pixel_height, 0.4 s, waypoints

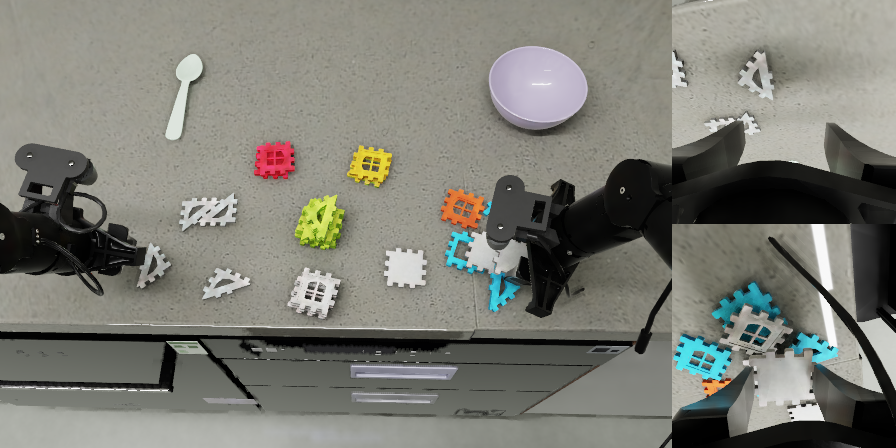R 206 660 281, -29 95 8, -32 -2 -95, 47. L -298 624 291, 14 89 43, -98 5 22, 62. Camera 715, -3 89 45, 100 3 0

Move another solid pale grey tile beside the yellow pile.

R433205059489500484455 L101243090500500500501
